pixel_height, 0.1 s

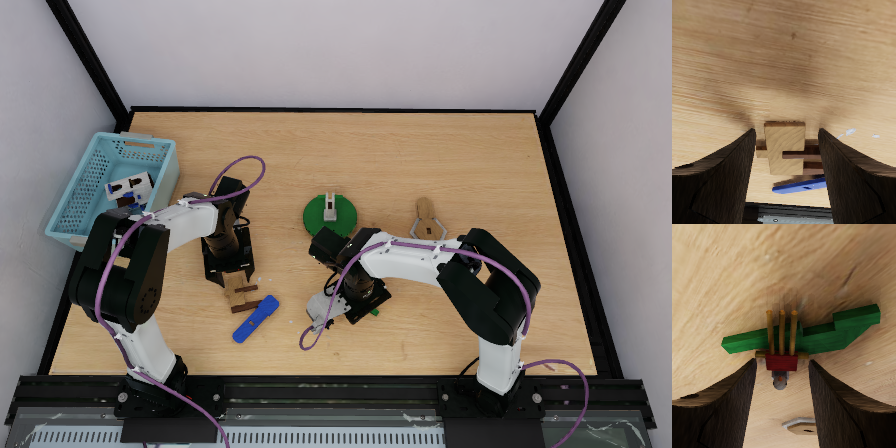R 83 946 367, 2 100 0, -59 1 81, 42. L -215 949 407, -2 100 6, 98 0 21, 51. Camera 963, 1 87 50, 100 -1 0

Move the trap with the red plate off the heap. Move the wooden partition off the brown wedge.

R370295017500500500495 L235278014500500500495
